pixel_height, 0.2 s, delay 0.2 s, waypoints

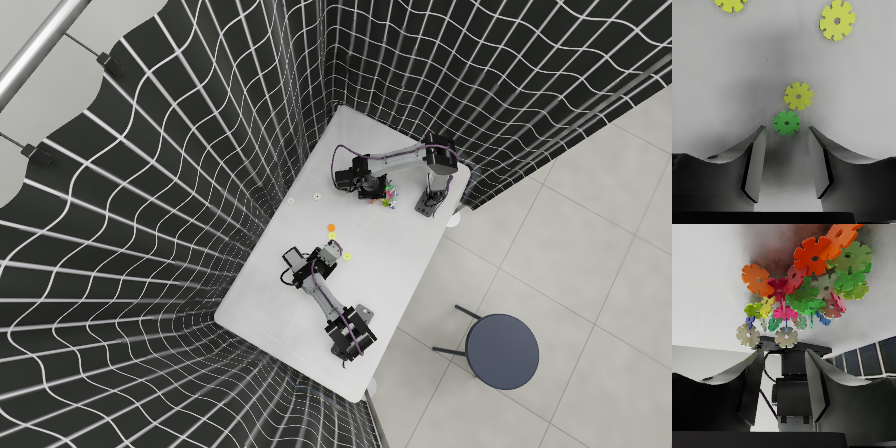R 194 1307 403, 30 96 0, 5 -2 100, 44. L -49 1351 120, 33 87 37, 75 -1 -66, 44. Camera 1385, 1 98 21, 100 -1 0

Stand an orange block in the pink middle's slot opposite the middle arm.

R369199099468489548501 L320268033500500500501
